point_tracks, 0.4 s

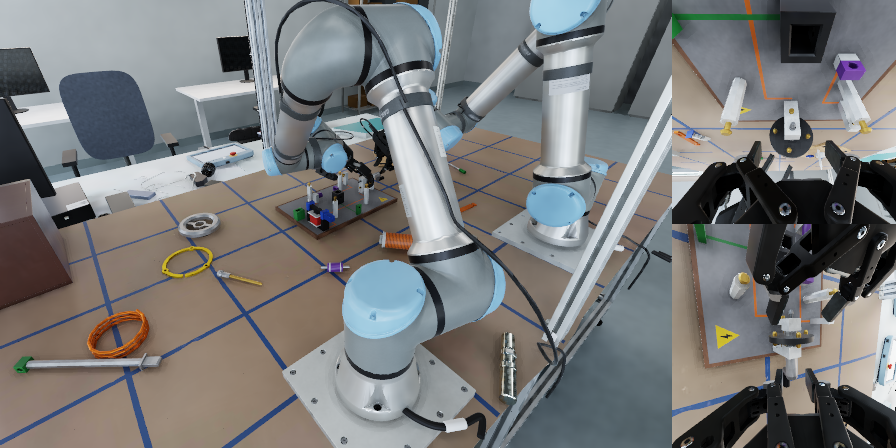R 162 -208 1206, -31 52 80, -56 -78 29, 32. L 91 -180 1186, 55 34 76, -65 -41 64, 84. Camera 579, -1 -84 -54
0: (395.0, 143.7, 1.110)
1: (384.5, 172.4, 1.198)
2: (375.9, 162.0, 1.213)
10: (343.5, 157.4, 1.094)
11: (351.5, 169.5, 1.219)
12: (371.6, 178.5, 1.152)

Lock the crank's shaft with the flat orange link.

0: (395.9, 142.7, 1.105)
1: (385.3, 171.5, 1.193)
2: (376.8, 161.2, 1.208)
10: (343.5, 157.4, 1.094)
11: (351.4, 169.4, 1.219)
12: (371.6, 178.4, 1.152)
